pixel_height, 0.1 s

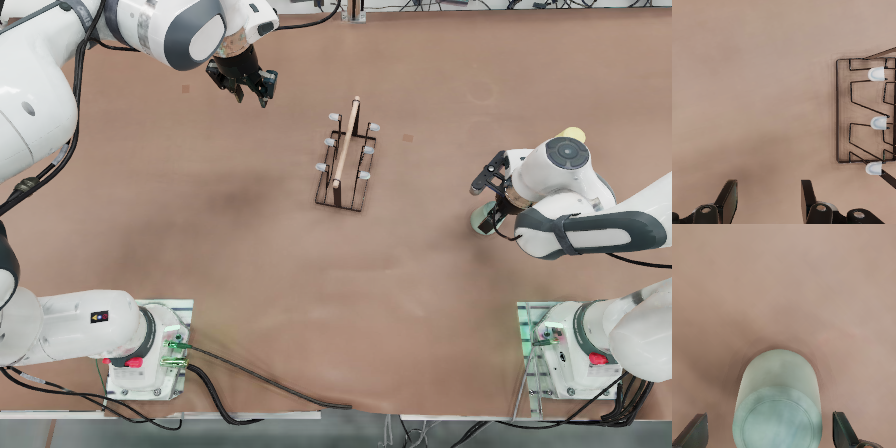R 375 980 326, -1 100 1, 67 0 74, 84. L -197 730 505, 0 100 0, 97 0 -22, 46. Camera 1050, -3 95 30, 100 3 0

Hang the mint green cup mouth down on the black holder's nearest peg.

R493213065499501499499 L253100320500500500499
